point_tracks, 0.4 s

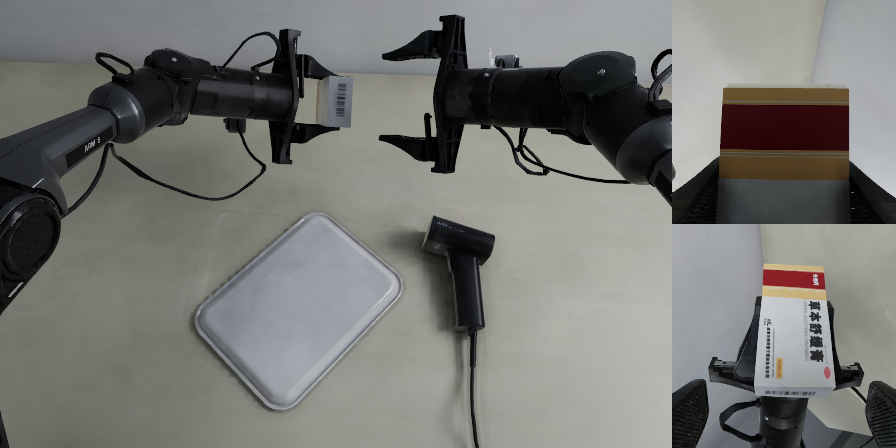R 68 -148 605, -74 -15 65, -1 98 21, 87. L -9 -163 694, 79 -6 61, 9 -97 -21, 59. Camera 704, 0 -50 -87
0: (489.8, 97.3, 0.527)
1: (396.0, 50.1, 0.594)
2: (392.4, 144.2, 0.617)
10: (249.9, 94.8, 0.621)
11: (331.6, 72.9, 0.686)
12: (326.6, 132.6, 0.703)

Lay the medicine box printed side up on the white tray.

0: (490.0, 90.1, 0.528)
1: (394.3, 41.1, 0.590)
2: (389.0, 136.5, 0.613)
10: (246.7, 88.0, 0.618)
11: (329.7, 64.5, 0.679)
12: (327.4, 121.6, 0.695)
